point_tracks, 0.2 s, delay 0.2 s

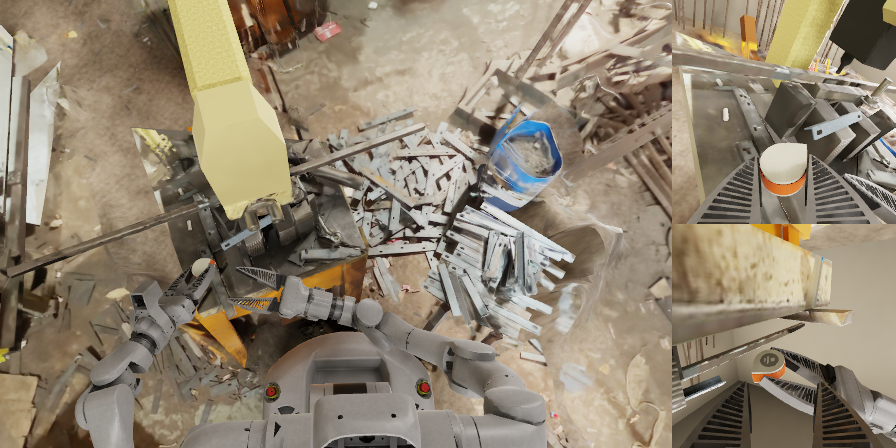R -247 153 1197, -97 -24 -10, -18 89 -41, 71. L -337 116 1195, 27 -55 79, 92 -10 -38, 50. Camera 1241, 0 -39 -92
0: (284.1, 296.2, 1.208)
1: (242.0, 268.4, 1.216)
2: (232.2, 302.7, 1.178)
10: (175.1, 303.3, 1.100)
11: (212.3, 269.7, 1.182)
12: (189.6, 271.3, 1.208)

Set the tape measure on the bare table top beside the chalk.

0: (293.8, 296.9, 1.193)
1: (251.4, 268.2, 1.202)
2: (241.4, 303.4, 1.163)
10: (174.1, 287.3, 1.133)
11: (201.8, 254.1, 1.226)
12: (179.0, 257.1, 1.237)
